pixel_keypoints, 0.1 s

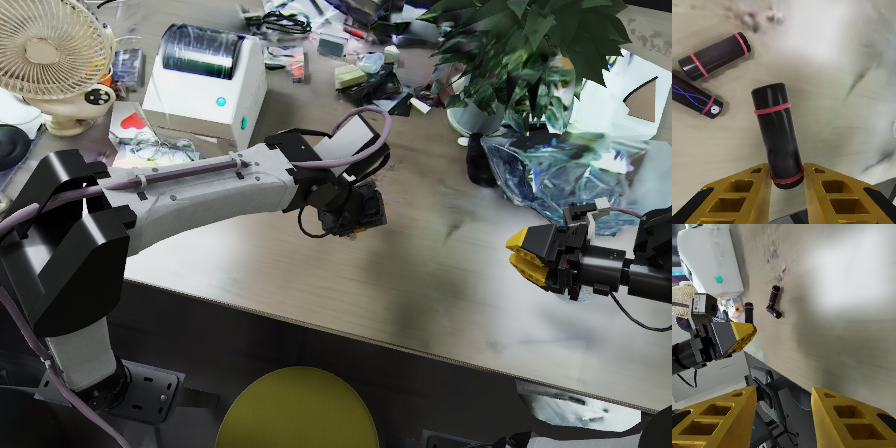R 275 42 607, -77 -16 62, 41 63 66, 33. L 55 -3 674, 45 30 84, 89 -27 -37, 18. Camera 698, 7 -43 -90

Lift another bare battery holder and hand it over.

R748577505656524471656556487 L487455468544495443530502445
